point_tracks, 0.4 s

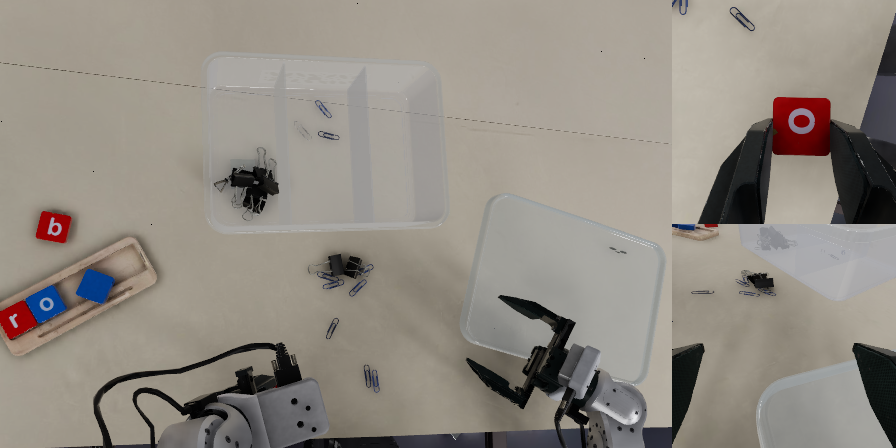R 185 129 703, -86 -51 4, 51 -83 22, 82. L -64 184 620, 31 0 95, 27 96 -9, 30. Camera 700, 25 -11 -96
0: (579.7, 385.1, 0.698)
1: (472.0, 370.3, 0.692)
2: (510.6, 295.6, 0.714)
10: (217.4, 438.2, 0.506)
11: (281.1, 422.4, 0.618)
12: (268.8, 375.9, 0.622)

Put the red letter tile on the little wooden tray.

0: (579.8, 385.0, 0.698)
1: (472.0, 370.2, 0.692)
2: (510.6, 295.5, 0.714)
10: (113.6, 391.3, 0.491)
11: (196.3, 354.3, 0.604)
12: (188.8, 336.2, 0.604)
